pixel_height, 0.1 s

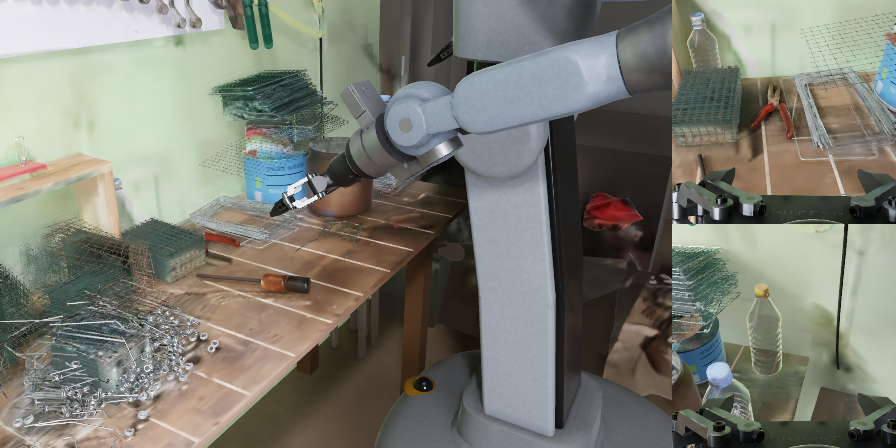R 210 216 1418, -76 61 22, 28 1 96, 103. L -69 371 945, -61 61 50, 63 -1 78, 103. Camera 484, 0 39 92, 100 0 0

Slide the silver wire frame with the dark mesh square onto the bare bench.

L297207109495506500460
